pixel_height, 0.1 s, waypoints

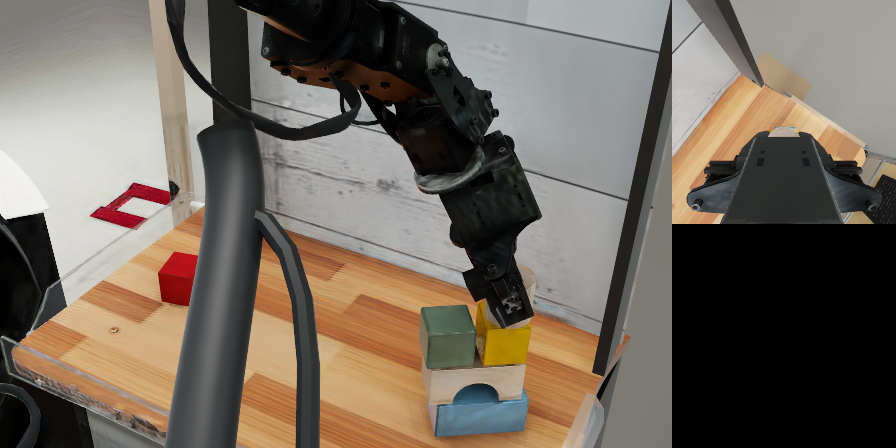R 104 327 432, 43 90 4, 9 0 -100, 28. Camera 436, 0 54 84, 100 0 0

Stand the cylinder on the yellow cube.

R504291108500500501528
